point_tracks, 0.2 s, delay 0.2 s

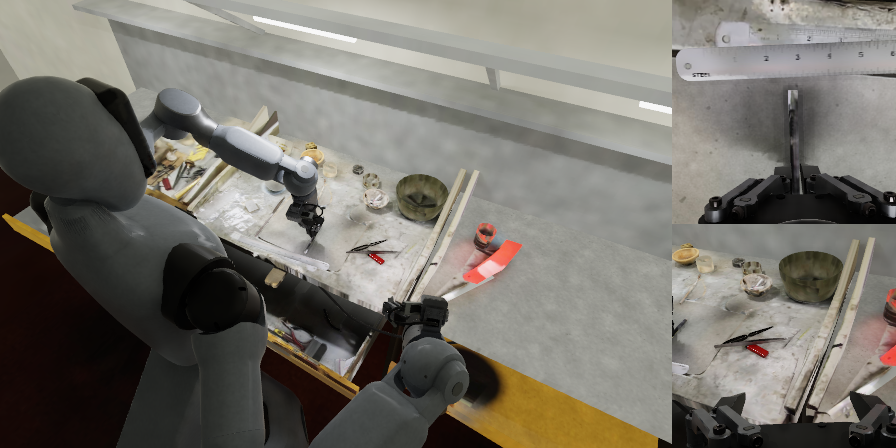R 172 172 882, 10 -18 98, 99 10 -8, 90. L -77 42 1307, 6 57 82, -93 -28 26, 8. Camera 1009, 0 -67 -74
0: (418.1, 323.0, 0.764)
1: (388.0, 297.4, 0.886)
2: (437.0, 303.2, 0.877)
10: (309.0, 215.4, 1.209)
11: (309.3, 235.3, 1.311)
12: (316.9, 237.7, 1.303)

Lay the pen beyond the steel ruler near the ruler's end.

10: (308.9, 214.8, 1.207)
11: (306.3, 233.9, 1.311)
12: (319.9, 238.1, 1.299)
